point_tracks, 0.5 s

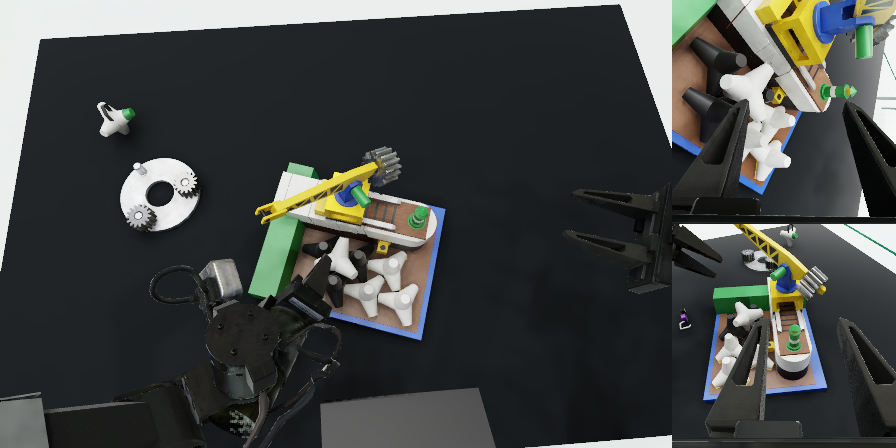R 256 -8 429, -92 -32 21, 37 -89 26, 39. L -33 62 515, 31 -59 75, 61 -49 -63, 56. Camera 677, 0 -30 -95
0: (708.0, 254.2, 0.404)
1: (574.1, 241.7, 0.422)
2: (585.9, 191.5, 0.437)
10: (268.6, 352.0, 0.425)
11: (327.4, 260.5, 0.491)
12: (293.2, 285.4, 0.539)

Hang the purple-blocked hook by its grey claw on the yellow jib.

0: (708.0, 254.1, 0.404)
1: (574.1, 241.6, 0.422)
2: (586.0, 191.3, 0.437)
10: (255.8, 352.0, 0.415)
11: (329.8, 290.3, 0.510)
12: (268.4, 312.0, 0.543)
